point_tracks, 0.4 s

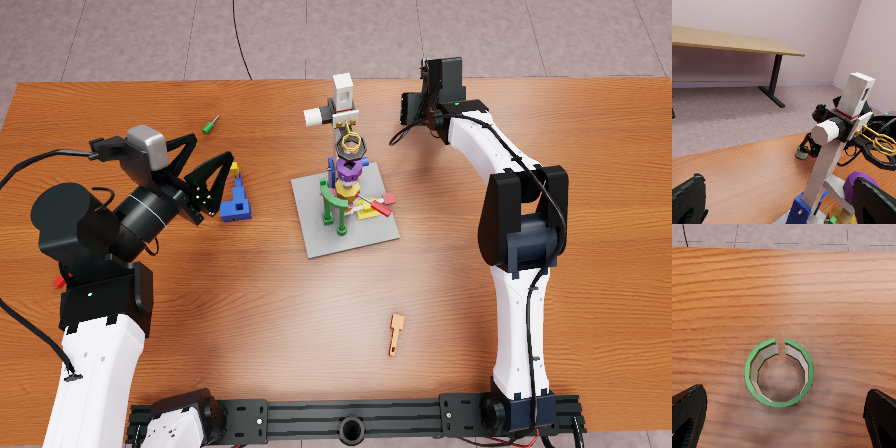R 196 -272 903, -5 -37 93, 100 -3 4, 73. L -176 -99 534, 55 -75 36, 82 42 -39, 70. Camera 795, 1 -37 -93
0: (436.3, 111.4, 0.792)
1: (401.3, 106.4, 0.901)
2: (441.3, 105.7, 0.905)
10: (142.4, 216.7, 0.491)
11: (230.7, 163.2, 0.517)
12: (185.0, 140.3, 0.552)

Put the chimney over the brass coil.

0: (433.1, 110.5, 0.791)
1: (399.0, 105.3, 0.901)
2: (439.0, 104.4, 0.904)
10: (133.9, 242.7, 0.501)
11: (226.9, 198.7, 0.525)
12: (182.0, 161.2, 0.547)
